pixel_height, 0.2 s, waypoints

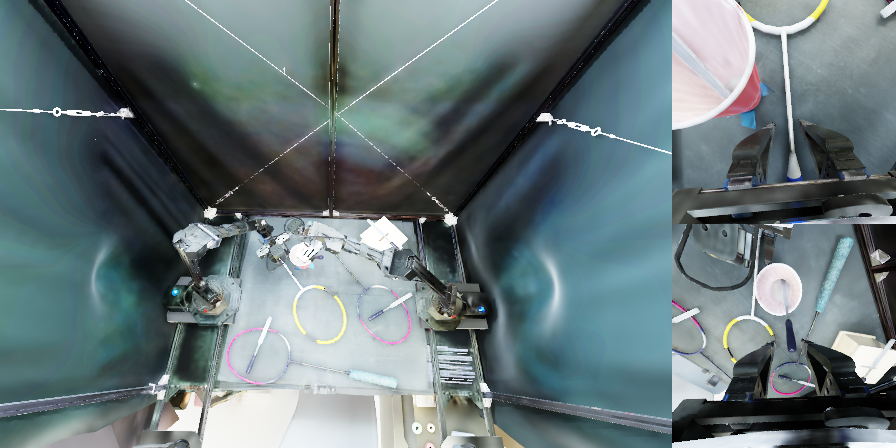R -61 1029 387, -6 100 4, 61 0 79, 38. L -217 1217 425, 35 83 -43, -80 2 -61, 33. Camera 1242, 2 89 45, 100 -2 0

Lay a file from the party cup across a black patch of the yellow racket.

R315253213500500500501 L282261014498499501499
